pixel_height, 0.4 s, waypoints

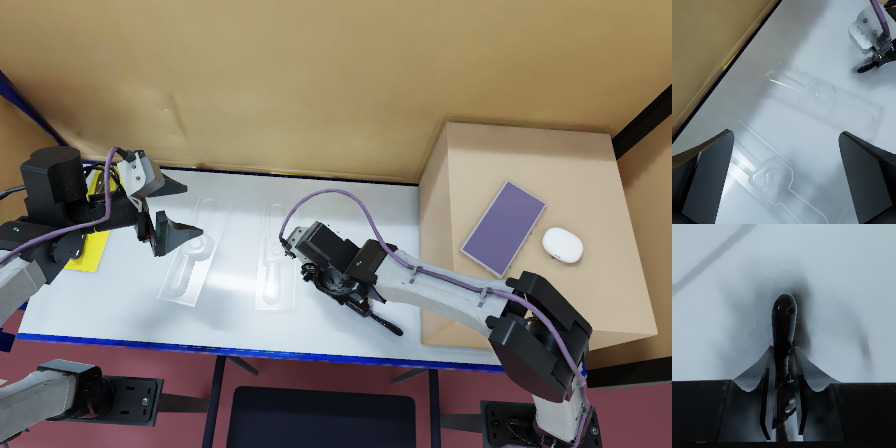R 21 842 232, -30 93 23, 57 -2 82, 14. L -236 667 320, 84 37 40, 43 0 -90, 87. Camera 860, 2 91 40, 100 -3 0

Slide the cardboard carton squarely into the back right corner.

R339293006495499496532 L188210190499501500501
